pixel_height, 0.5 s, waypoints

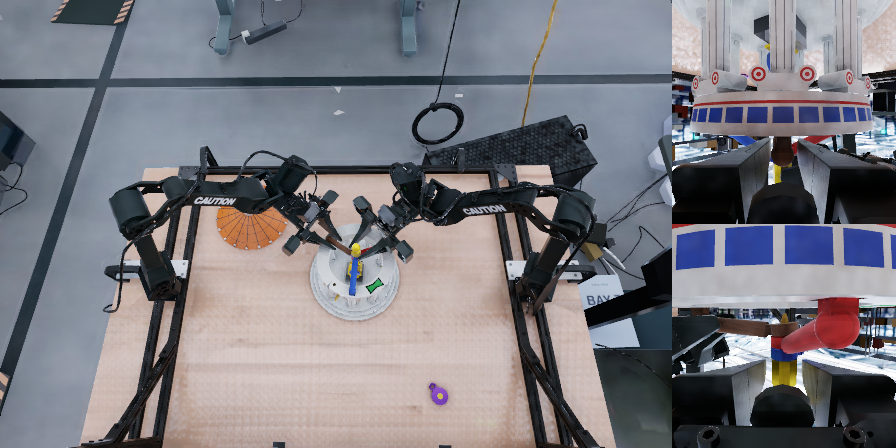R 29 852 314, -77 17 -61, 62 -1 -78, 30. L -25 888 348, 76 36 -54, 58 0 81, 22. Camera 1040, -2 91 41, 100 2 0

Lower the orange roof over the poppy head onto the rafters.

R369243193500501498501 L325236159500499501501
